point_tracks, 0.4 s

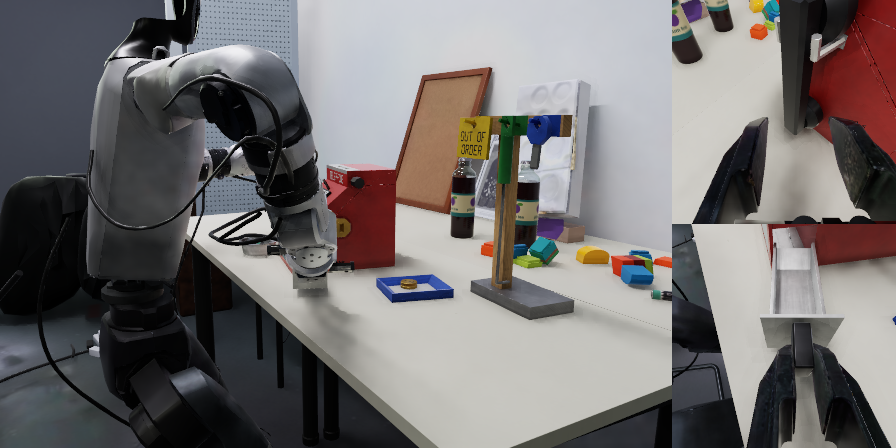R -37 70 771, -6 34 94, 100 -2 7, 12. L -25 -59 1111, 82 43 -39, -48 15 -86, 41. Camera 259, -1 -98 -19
0: (312.1, 247.4, 0.658)
1: (299.3, 272.7, 0.770)
2: (321.3, 272.1, 0.772)
10: (279.4, 173.4, 1.157)
11: (316.5, 197.4, 1.085)
12: (331.2, 194.5, 1.137)

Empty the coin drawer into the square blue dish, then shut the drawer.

0: (327.4, 247.3, 0.665)
1: (309.8, 272.7, 0.775)
2: (323.3, 272.0, 0.778)
10: (279.6, 173.4, 1.157)
11: (316.6, 197.4, 1.084)
12: (331.4, 194.4, 1.138)
